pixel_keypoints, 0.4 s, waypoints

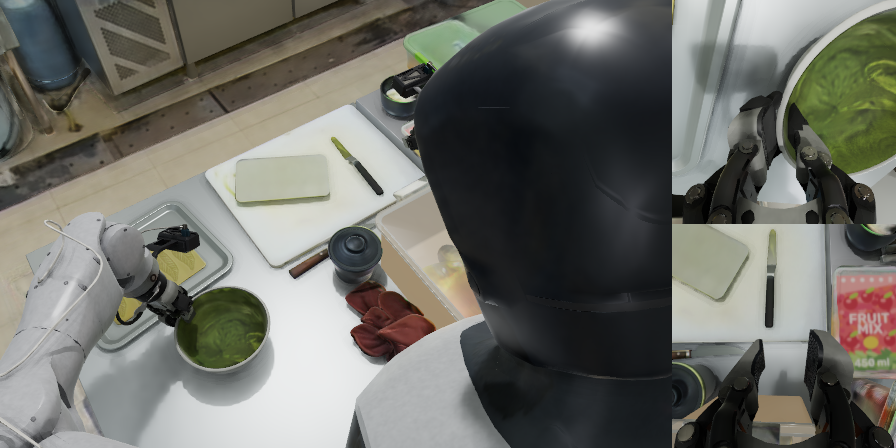R 148 -164 1090, -39 -4 92, 83 -45 34, 35. L -263 161 1021, 29 52 80, 90 13 -41, 3. Camera 969, 0 -60 -80

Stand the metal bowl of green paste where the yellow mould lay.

R614361500565381499590362501 L319610459362654464353651463
